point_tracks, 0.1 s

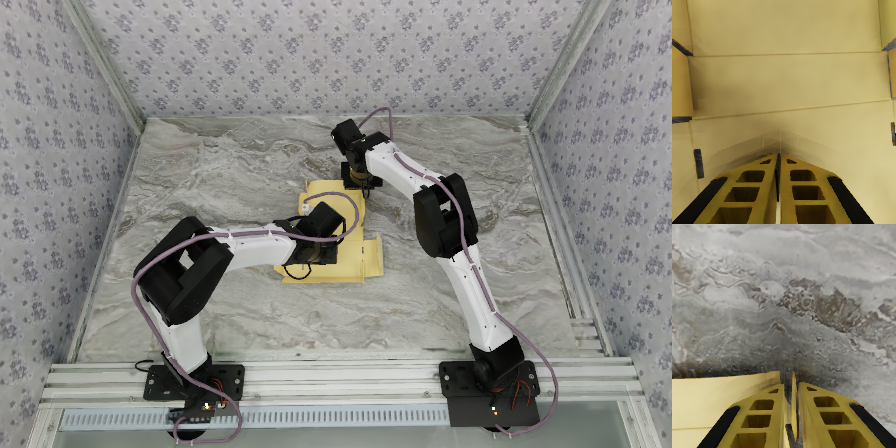R 68 -108 1146, 5 17 98, 100 -2 -5, 8. L -31 66 1043, 21 11 97, 98 0 -21, 0. Camera 942, 0 -52 -86
0: (362.0, 170.2, 1.028)
1: (356.3, 183.4, 1.147)
2: (366.9, 183.2, 1.145)
10: (310.3, 248.7, 0.926)
11: (327.3, 251.2, 1.041)
12: (319.3, 251.1, 1.045)

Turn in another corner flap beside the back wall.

0: (361.4, 171.2, 1.026)
1: (352.9, 185.1, 1.145)
2: (371.0, 184.5, 1.142)
10: (310.0, 248.8, 0.927)
11: (326.8, 252.1, 1.042)
12: (318.8, 252.0, 1.046)
